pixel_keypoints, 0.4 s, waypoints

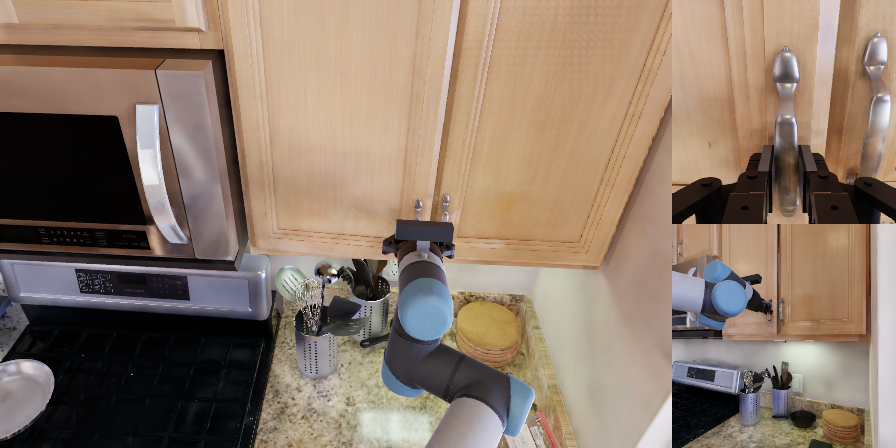R 153 19 990, 9 -37 92, 100 6 -8, 14. Camera 1214, 0 -80 -60

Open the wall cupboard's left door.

R575575469570531472581532472
